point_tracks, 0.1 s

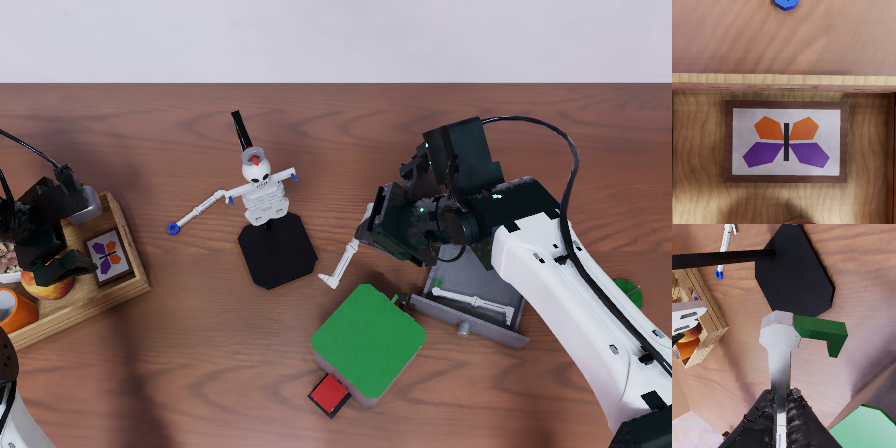R 38 13 697, -65 14 75, 71 47 52, 7. L -384 23 799, 40 23 89, 46 79 -41, 96. Camera 803, -1 -44 -90
0: (436.7, 221.1, 0.607)
1: (357.7, 229.3, 0.690)
2: (371.6, 238.8, 0.704)
10: (5.2, 220.4, 0.692)
11: (91.3, 271.2, 0.775)
12: (71.4, 209.6, 0.822)

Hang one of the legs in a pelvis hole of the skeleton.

0: (419.1, 228.0, 0.632)
1: (338.7, 244.5, 0.702)
2: (348.5, 245.5, 0.717)
10: (5.2, 220.4, 0.692)
11: (91.3, 271.3, 0.775)
12: (71.4, 209.5, 0.822)
